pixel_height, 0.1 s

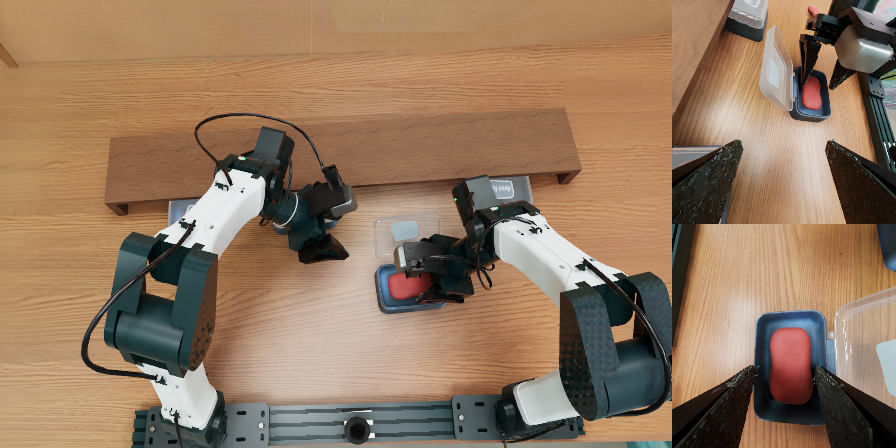R 145 855 211, -50 85 -15, -9 12 99, 58. L -1 806 284, 72 68 -14, 13 -32 -94, 81. Camera 903, -1 94 35, 100 1 0

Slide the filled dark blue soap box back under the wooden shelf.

R439267086507532503495 L338235096500500500499
